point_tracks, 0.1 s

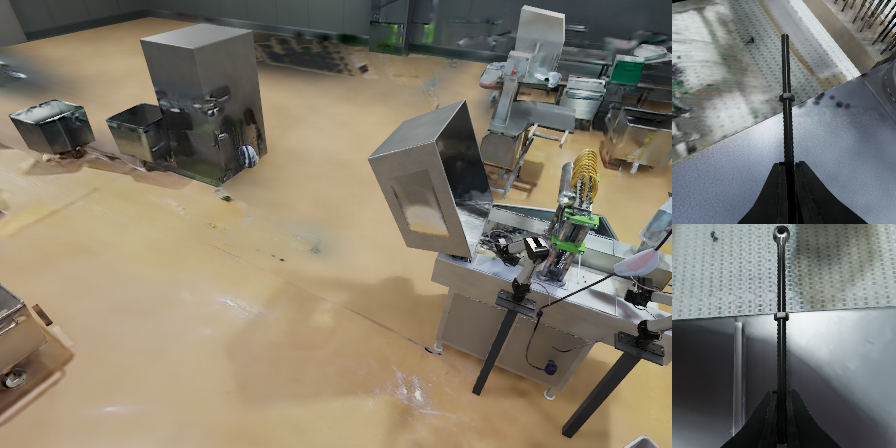R 1670 429 2165, 28 26 92, 86 36 -36, 5. L 1132 235 2413, 69 27 67, 55 42 -73, 5. Camera 1912, 0 -78 -62
0: (639.6, 297.7, 2.054)
1: (627.5, 298.5, 2.170)
2: (632.4, 300.4, 2.161)
10: (507.5, 257.2, 2.332)
11: (516.6, 262.1, 2.404)
12: (513.1, 260.2, 2.422)

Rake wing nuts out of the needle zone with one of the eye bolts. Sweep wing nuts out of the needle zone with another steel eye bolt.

0: (641.1, 307.3, 2.029)
1: (632.7, 308.6, 2.139)
2: (636.9, 310.4, 2.129)
10: (506.7, 265.8, 2.305)
11: (512.9, 269.0, 2.391)
12: (510.1, 267.2, 2.404)
